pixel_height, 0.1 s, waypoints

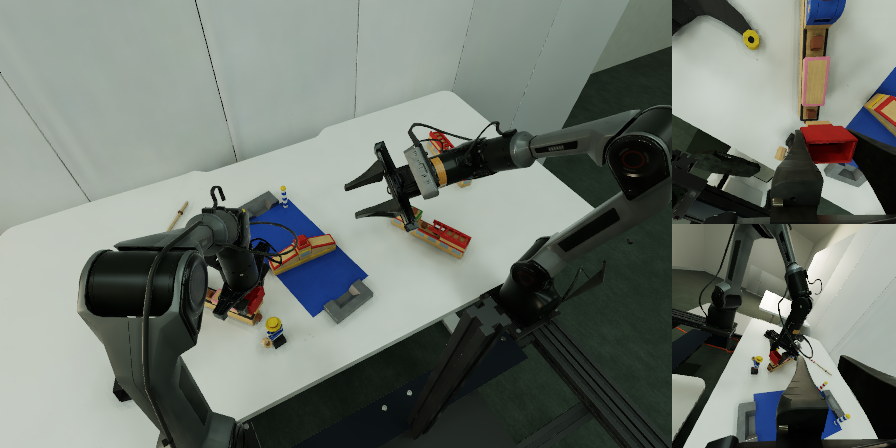R 37 510 469, -94 15 -30, -33 -41 85, 45. L -171 711 392, 0 100 0, 39 0 92, 51. Camera 804, 0 78 63, 100 0 0

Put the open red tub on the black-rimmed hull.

R357202287502499498501 L249297092499499500459
